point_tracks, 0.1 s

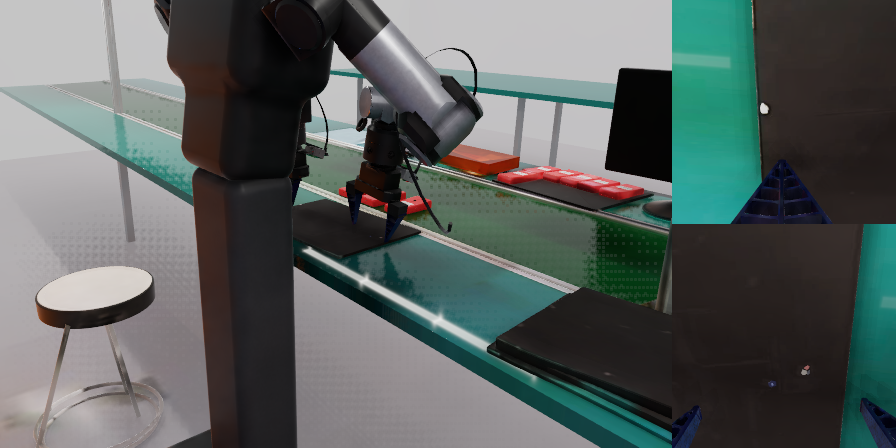R 79 11 1364, -9 90 42, 65 37 -67, 103. L -116 -55 1579, 6 93 37, 66 24 -71, 0. Camera 474, 0 -95 -32
0: (377.5, 179.1, 1.314)
1: (352.8, 218.8, 1.405)
2: (390.3, 239.6, 1.323)
10: (287.5, 158.2, 1.535)
11: (294.0, 203.6, 1.572)
12: (289.4, 201.9, 1.586)

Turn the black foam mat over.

0: (377.4, 180.2, 1.315)
1: (352.7, 220.0, 1.406)
2: (390.2, 240.7, 1.323)
10: (287.2, 159.9, 1.536)
11: (293.6, 205.2, 1.573)
12: (289.0, 203.5, 1.587)
